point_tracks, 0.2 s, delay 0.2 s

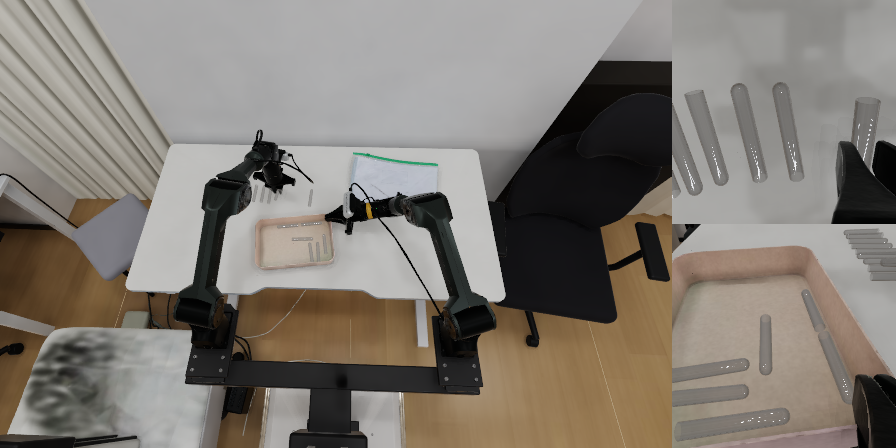R -24 -22 1202, -93 15 33, 3 -88 48, 4. L -207 -122 1261, 3 45 89, 98 17 -12, 12. Camera 1106, -1 -47 -88
0: (362.9, 211.8, 1.162)
1: (329.0, 220.5, 1.196)
2: (329.2, 214.5, 1.207)
10: (271.8, 170.2, 1.154)
11: (282.4, 190.6, 1.259)
12: (273.8, 189.1, 1.263)

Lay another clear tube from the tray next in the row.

0: (363.0, 213.1, 1.165)
1: (329.5, 222.1, 1.202)
2: (329.8, 216.2, 1.213)
10: (269.5, 171.6, 1.175)
11: (278.1, 191.4, 1.281)
12: (272.7, 191.2, 1.282)
